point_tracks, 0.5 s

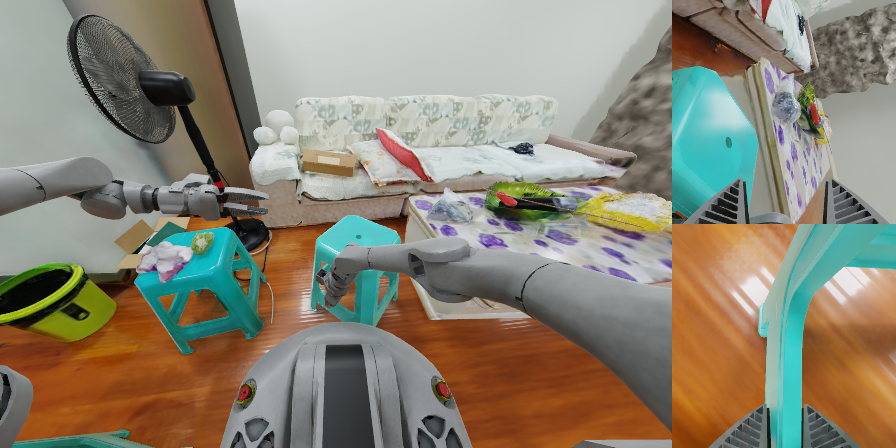R -26 363 862, -16 65 74, 59 -54 60, 20. L -221 -60 571, 93 1 37, 30 -63 -72, 52. Base. Camera 982, 0 -79 -62
0: (334.2, 293.3, 0.773)
1: (327.5, 306.6, 0.850)
2: (332.9, 299.6, 0.874)
10: (217.3, 201.9, 0.527)
11: (263.4, 195.3, 0.545)
12: (263.0, 212.2, 0.597)
base: (0.000, 0.000, 0.000)

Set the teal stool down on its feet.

0: (334.6, 293.8, 0.778)
1: (329.3, 305.0, 0.862)
2: (331.9, 301.5, 0.874)
10: (217.3, 201.9, 0.527)
11: (263.4, 195.1, 0.545)
12: (263.0, 212.4, 0.598)
